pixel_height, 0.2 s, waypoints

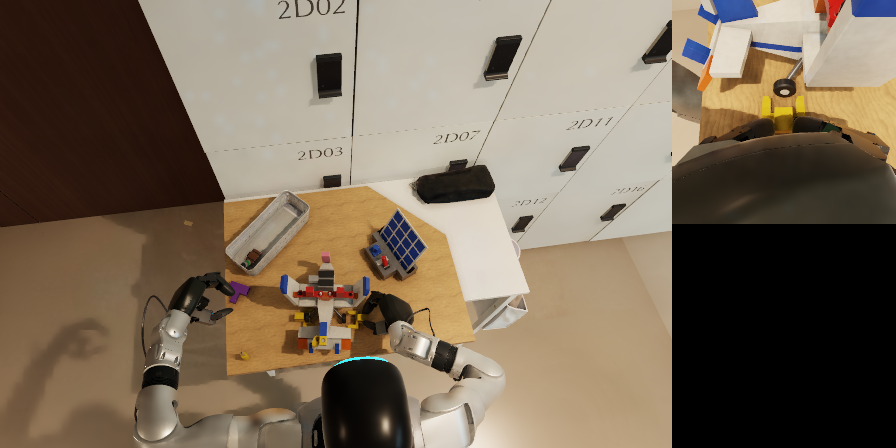R 69 1066 306, -76 65 1, 2 1 100, 14, tips -28 73 129, -27 93 124, -56 43 54. L -235 920 298, 77 64 6, -7 0 100, 26, tips 7 67 130, 3 98 132, 43 42 58. Camera 1115, 0 88 47, 100 0 0

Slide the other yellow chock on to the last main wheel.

R361317048500500500486i500500500 L230302195500500501506t500501500i500499500
